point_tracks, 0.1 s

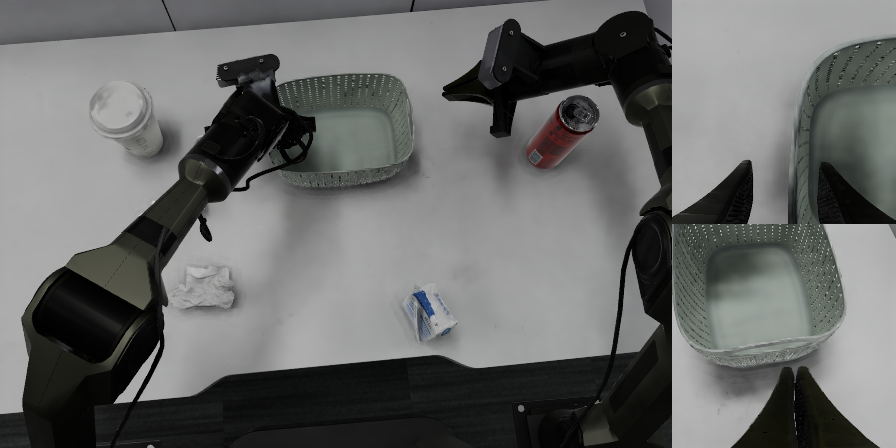R 159 -179 779, -75 6 66, 9 -98 19, 0. L -103 -134 832, -5 -11 99, 99 -10 4, 33. Camera 859, 0 -26 -96
0: (540.5, 71.6, 0.700)
1: (452.9, 99.0, 0.777)
2: (453.7, 85.2, 0.781)
10: (258.1, 126.7, 0.713)
11: (283.2, 129.4, 0.833)
12: (246.3, 132.9, 0.831)

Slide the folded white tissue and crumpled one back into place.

0: (540.5, 71.7, 0.700)
1: (452.9, 99.0, 0.777)
2: (453.7, 85.2, 0.781)
10: (255.3, 125.3, 0.676)
11: (282.9, 127.7, 0.796)
12: (243.8, 130.8, 0.794)
